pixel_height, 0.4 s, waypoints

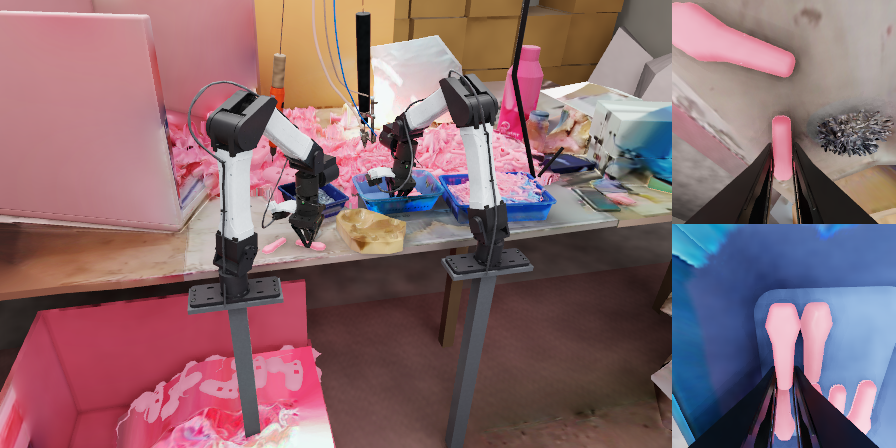R 177 701 1347, -14 99 -2, -19 -1 98, 18. L -72 707 1136, 0 100 0, 32 0 95, 22. Camera 727, 0 50 87, 100 0 0

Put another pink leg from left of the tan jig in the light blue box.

R393203019498499499482 L308241019500500500478
